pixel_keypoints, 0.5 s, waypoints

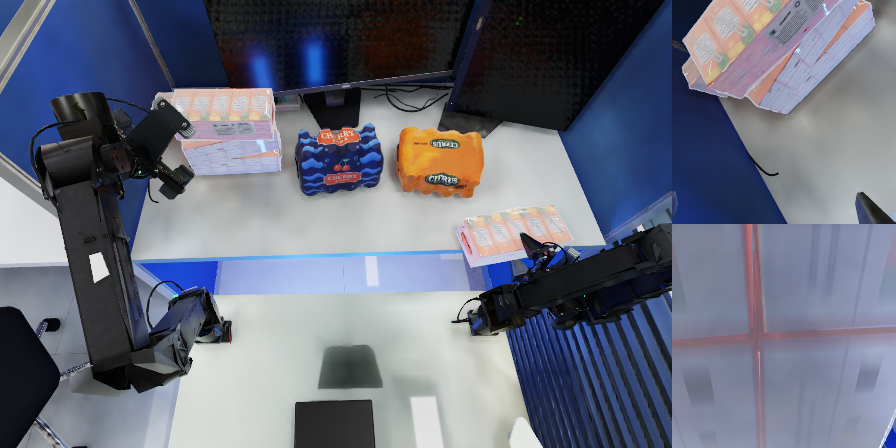R 442 53 876, -28 -77 57, 4 59 81, 72. L -320 -129 658, -2 -28 96, 71 67 21, 87. Camera 828, 1 -47 -88

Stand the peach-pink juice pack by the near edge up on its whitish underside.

R728577425702496439689522423 L306407412384421406349327390
